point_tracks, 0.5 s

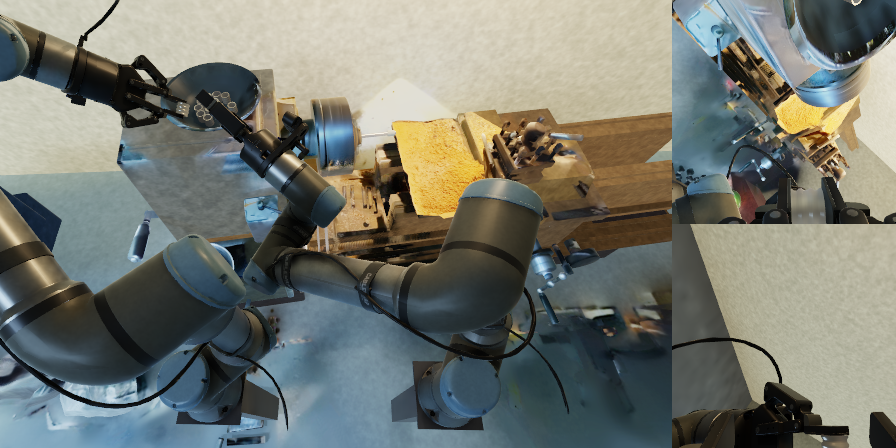R -241 -231 691, -73 -68 -2, 0 -2 100, 88. L -312 -228 722, 69 14 71, 22 -98 -2, 23. Camera 1917, -2 -49 -87
0: (255.2, 144.8, 0.693)
1: (197.3, 91.6, 0.637)
2: (217.1, 109.4, 0.744)
10: (108.3, 82.8, 0.636)
11: (179.5, 97.4, 0.722)
12: (174.8, 118.9, 0.723)

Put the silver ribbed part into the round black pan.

0: (296.6, 117.0, 0.625)
1: (236.0, 54.7, 0.569)
2: (251.7, 80.2, 0.677)
10: (108.2, 82.7, 0.636)
11: (178.2, 103.1, 0.722)
12: (176.0, 113.1, 0.722)
